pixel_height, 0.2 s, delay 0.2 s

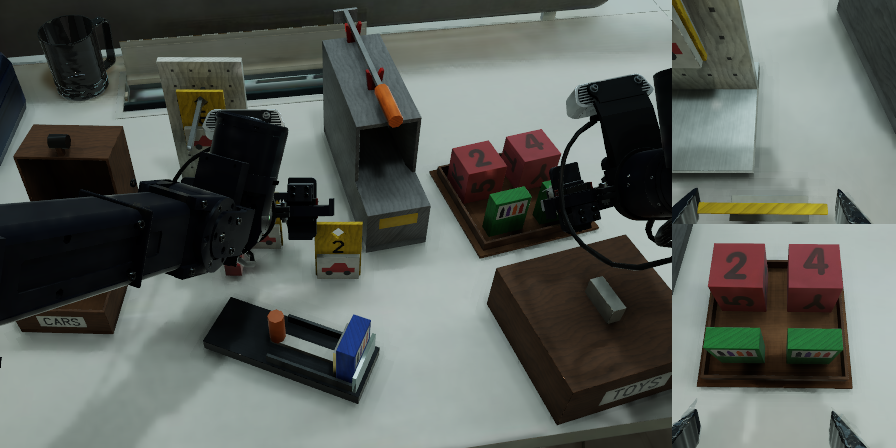R 247 481 494, -22 71 67, 95 1 30, 59. L -86 531 522, 1 65 76, 100 -1 -1, 64. Camera 602, 0 73 68, 100 0 0

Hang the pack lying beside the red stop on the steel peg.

R583190120500500500501 L254197089500500500443
